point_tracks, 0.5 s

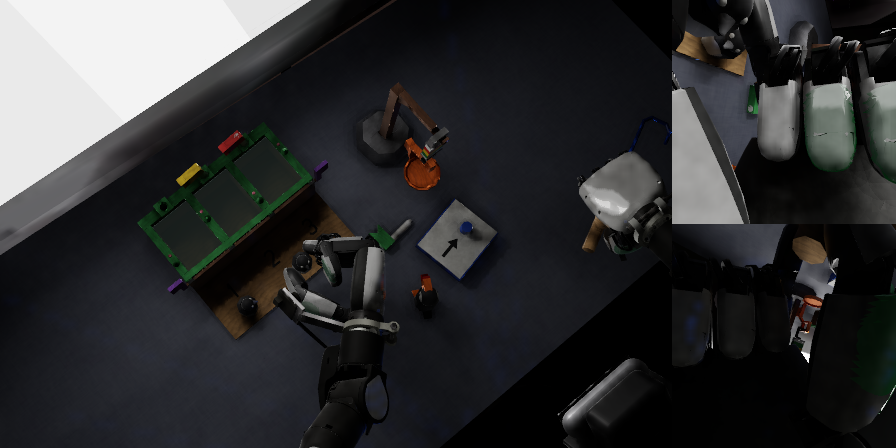R 382 -5 1160, -22 33 92, 38 90 -23, 20, tips 30 95 69, 32 49 73, 19 75 5, 35 73 -7, 50 72 -24. L -50 52 1163, -55 -16 82, 53 -83 19, 28, tips 39 -105 66, 38 -51 69, 19 -76 8, 34 -74 -5, 46 -74 -24. Camera 1218, 0 -22 -97
0: (654.6, 189.0, 1.050)
1: (599.1, 208.0, 1.164)
2: (611.8, 232.9, 1.155)
3: (0.030, 0.095, 0.069)
4: (0.032, 0.049, 0.073)
5: (0.019, 0.075, 0.005)
6: (0.035, 0.073, -0.007)
7: (0.050, 0.072, -0.024)
10: (348.8, 278.4, 1.065)
11: (309.9, 246.2, 1.168)
12: (291.8, 274.5, 1.158)
13: (0.039, -0.105, 0.066)
14: (0.038, -0.051, 0.069)
15: (0.019, -0.076, 0.008)
16: (0.034, -0.074, -0.005)
17: (0.046, -0.074, -0.024)

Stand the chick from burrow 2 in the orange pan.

0: (654.5, 189.0, 1.050)
1: (602.1, 214.2, 1.162)
2: (608.5, 226.8, 1.157)
3: (0.030, 0.096, 0.068)
10: (391.2, 249.2, 1.054)
11: (346.2, 223.9, 1.155)
12: (338.1, 235.3, 1.152)
14: (0.038, -0.050, 0.069)
